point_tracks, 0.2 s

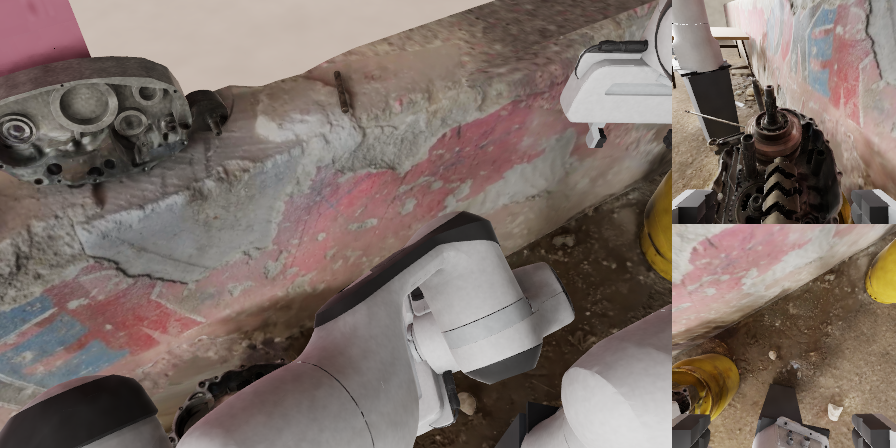R 350 -100 646, -1 62 78, 100 1 0, 78. L 31 201 751, -81 44 39, -14 -79 60, 76. Camera 965, 0 -63 -78
0: (687.9, 48.6, 0.553)
1: (594.1, 137.7, 0.646)
2: (677.6, 138.7, 0.647)
10: (436.7, 340.1, 0.705)
11: (353.1, 339.7, 0.780)
12: (364.9, 406.7, 0.722)

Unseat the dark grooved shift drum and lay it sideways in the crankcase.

done
